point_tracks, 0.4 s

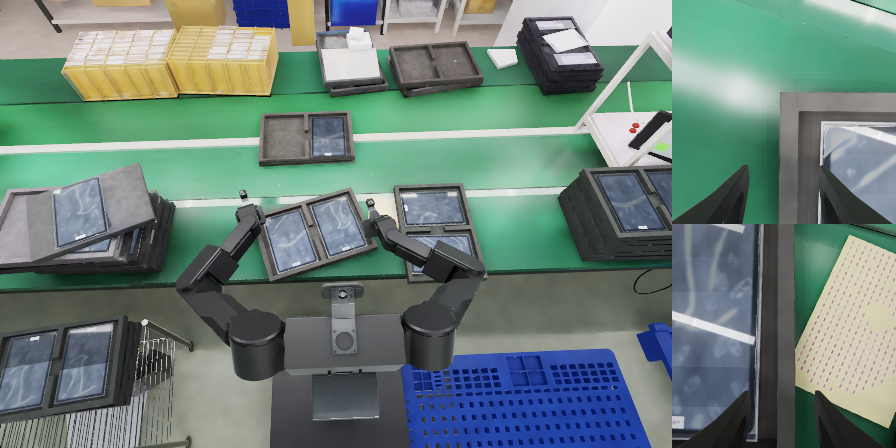R 135 10 1390, -19 1 98, 94 -30 18, 43. L -327 -10 1401, -12 16 98, 94 -30 17, 45. Camera 1309, 1 -48 -88
0: (380.0, 226.5, 1.272)
1: (363.0, 228.9, 1.384)
2: (377.7, 224.1, 1.396)
10: (249.6, 215.9, 1.283)
11: (261.2, 219.0, 1.406)
12: (245.0, 223.9, 1.396)

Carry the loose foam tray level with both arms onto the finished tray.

0: (380.8, 228.8, 1.286)
1: (364.3, 231.2, 1.399)
2: (378.9, 226.5, 1.409)
10: (250.2, 217.3, 1.294)
11: (261.6, 220.4, 1.417)
12: (245.6, 225.3, 1.406)
